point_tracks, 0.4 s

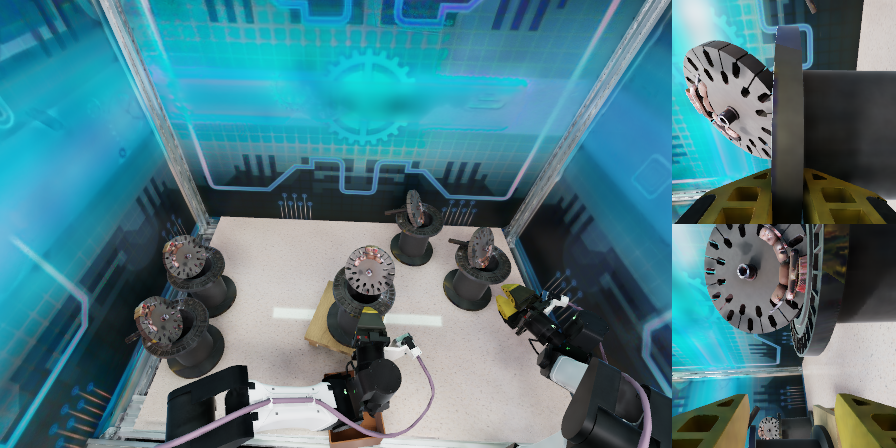R 434 181 814, -49 -57 66, 6 73 68, 42. L 70 202 712, 0 -71 70, -11 70 71, 13. Camera 895, 1 -68 -73
0: (546.3, 330.9, 0.735)
1: (506.9, 286.9, 0.793)
2: (499.8, 300.7, 0.835)
10: (371.1, 367.9, 0.628)
11: (365.8, 316.7, 0.724)
12: (368.3, 309.5, 0.700)

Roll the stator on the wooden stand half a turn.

0: (509.4, 325.4, 0.667)
1: (471.1, 280.3, 0.748)
2: (471.0, 297.5, 0.782)
10: (379.1, 362.8, 0.631)
11: (364.4, 311.4, 0.720)
12: (365.3, 307.0, 0.705)
